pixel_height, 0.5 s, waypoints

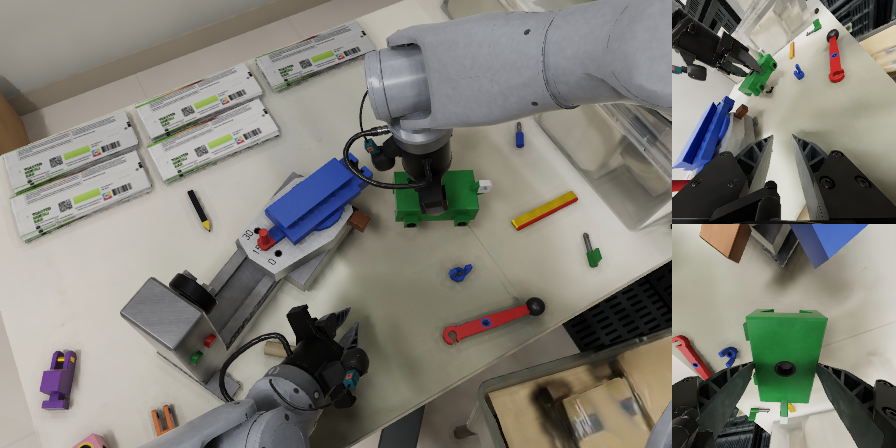R 147 733 433, 25 97 0, -4 1 100, 68. L 14 749 239, 40 54 74, 44 60 -67, 22. Camera 809, 0 89 46, 100 0 0

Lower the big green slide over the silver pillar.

R433191067501500500460 L347320059500500500501
